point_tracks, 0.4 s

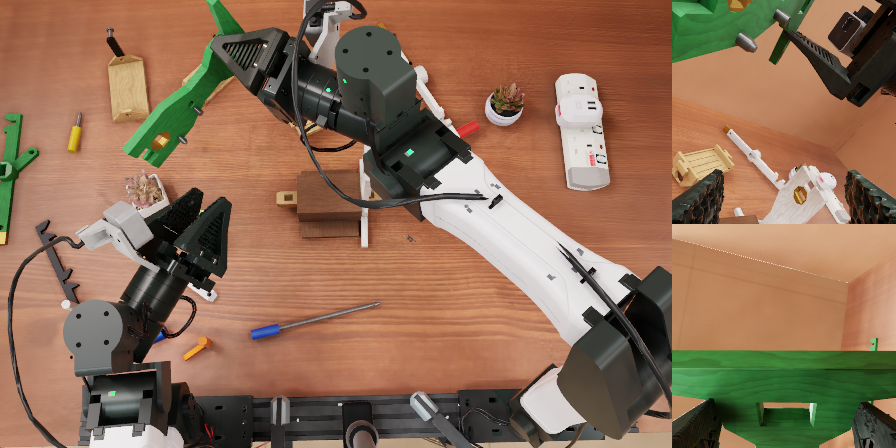R -111 -179 613, -87 -42 26, 23 13 97, 60. L -150 -23 661, 48 -86 18, 69 25 -68, 55. Camera 880, -1 -30 -95
0: (329.9, 99.3, 0.582)
1: (218.6, 43.5, 0.574)
2: (247.9, 74.0, 0.651)
10: (152.9, 293.9, 0.640)
11: (226.0, 211.5, 0.636)
12: (192.0, 197.3, 0.687)

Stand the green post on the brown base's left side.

0: (314.8, 102.4, 0.656)
1: (222.3, 60.8, 0.666)
2: (233.3, 75.5, 0.703)
10: (164.3, 290.4, 0.648)
11: (218.3, 196.4, 0.639)
12: (189.4, 192.7, 0.696)
